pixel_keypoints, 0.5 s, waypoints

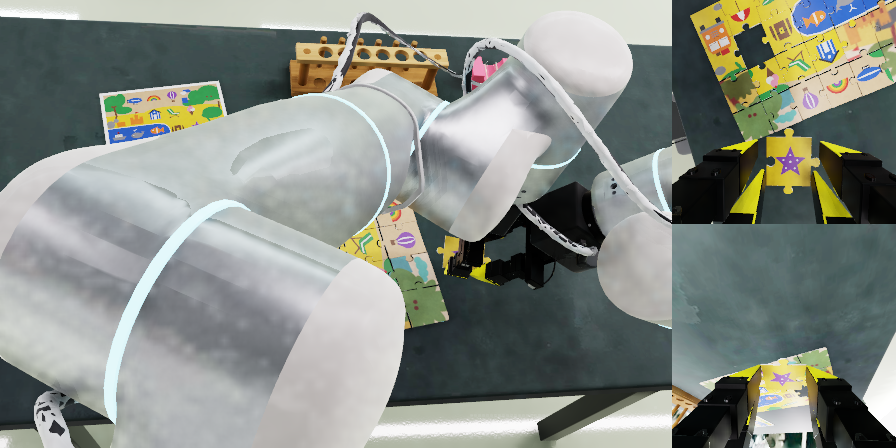R 196 41 912, -61 32 73, -17 84 -51, 49. L 163 32 907, -14 49 86, 17 -84 51, 63. Camera 850, 15 -48 -86

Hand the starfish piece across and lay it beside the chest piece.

R718504500645516498642575501 L646470508620502505615576508
